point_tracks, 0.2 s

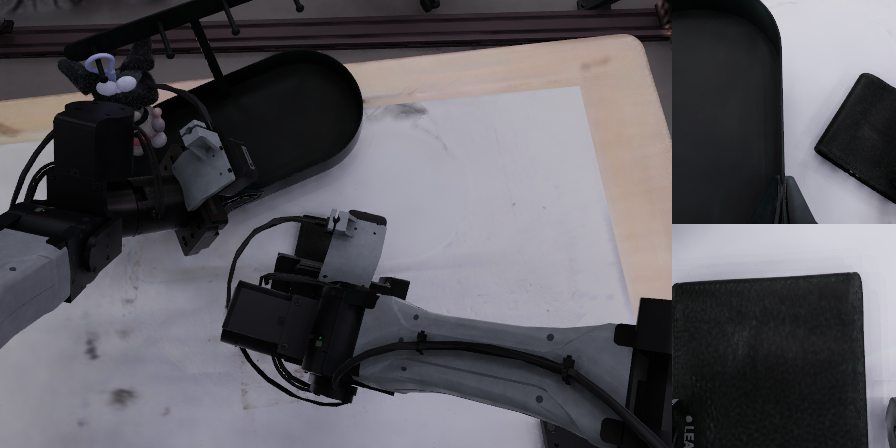R 3 63 683, 2 -25 97, 98 22 4, 98. L -97 -37 651, 74 -15 66, 41 87 -27, 3. Camera 696, 0 -27 -96
0: (336.5, 318.9, 0.567)
1: (289.7, 266.3, 0.681)
2: (386.9, 287.5, 0.685)
10: (149.1, 205.1, 0.573)
11: (254.0, 200.3, 0.648)
12: (246.5, 183.0, 0.654)

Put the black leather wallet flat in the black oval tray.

0: (321.0, 315.3, 0.568)
1: (279.3, 264.4, 0.683)
2: (376.9, 284.2, 0.684)
10: (149.1, 205.1, 0.573)
11: (253.6, 199.2, 0.648)
12: (247.0, 184.1, 0.654)
